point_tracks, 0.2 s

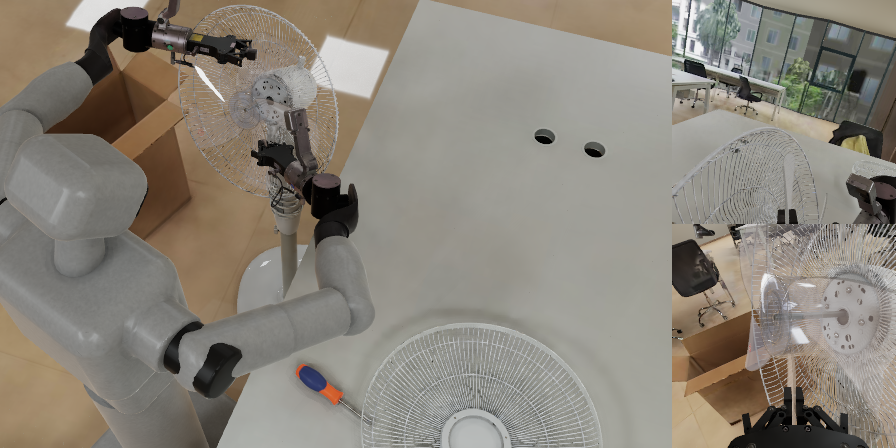R -163 -177 1778, -55 -49 67, 83 -27 49, 3. L -181 -363 1696, 98 20 -3, -15 62 -77, 4. Camera 1505, 0 -57 -82
0: (291.1, 168.7, 1.697)
1: (259.0, 146.2, 1.772)
2: (267.9, 144.0, 1.783)
10: (196.6, 43.2, 1.699)
11: (250.1, 56.7, 1.687)
12: (252.6, 51.7, 1.705)

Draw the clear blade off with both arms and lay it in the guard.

0: (288.4, 170.4, 1.688)
1: (256.5, 147.6, 1.764)
2: (264.9, 145.5, 1.774)
10: (193.3, 44.2, 1.692)
11: (247.1, 57.3, 1.680)
12: (249.4, 52.9, 1.697)
